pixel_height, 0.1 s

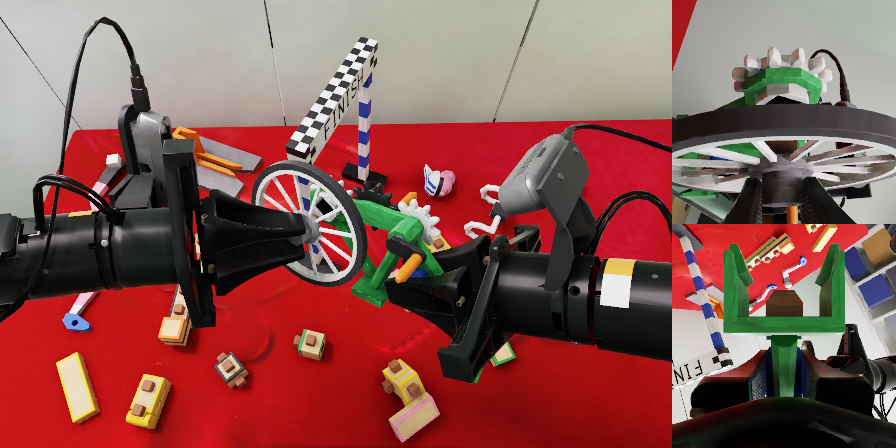R 48 350 160, -80 49 34, -54 -36 -76, 24. L -50 315 184, 97 16 16, 9 -92 37, 16. Camera 693, -3 85 52, 100 4 0

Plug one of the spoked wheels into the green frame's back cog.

R411280343500500500476 L288233377500500501484
